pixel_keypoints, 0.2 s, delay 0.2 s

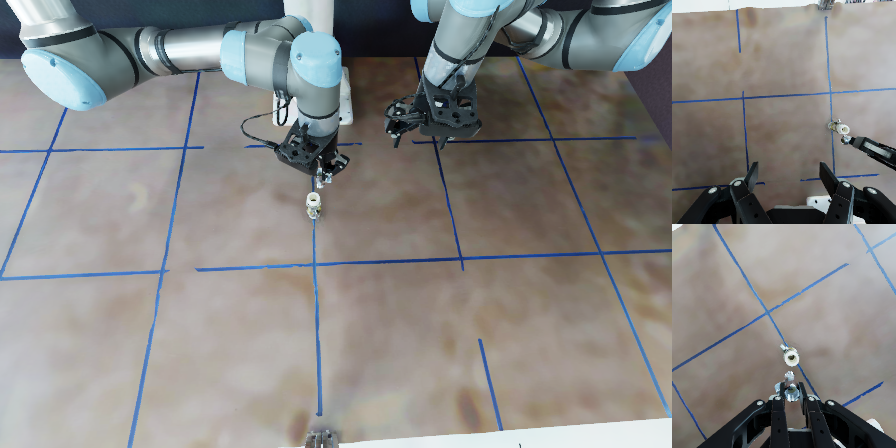R -38 -122 743, -3 41 91, -88 -44 17, 24. L 165 -159 634, -4 42 91, -100 -4 -3, 88. Camera 805, 4 -42 -91

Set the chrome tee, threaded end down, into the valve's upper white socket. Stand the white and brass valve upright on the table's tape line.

R477386501483436503475431498 L601315500554382500608385500
